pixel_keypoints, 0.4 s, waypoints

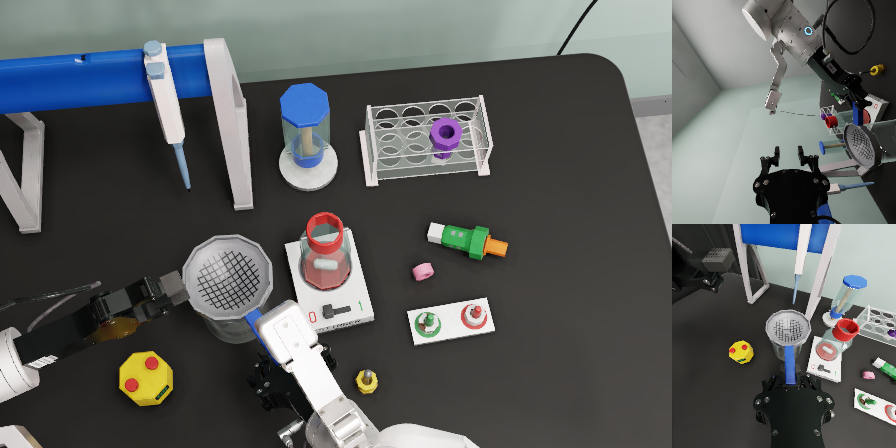R -66 138 894, -46 -39 80, 83 -51 23, 18. L -153 62 752, 90 -40 17, -6 28 96, 35. Camera 1007, 0 -39 -92

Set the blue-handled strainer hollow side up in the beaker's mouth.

R489782500406721494473657506 L210684500342614522327585476
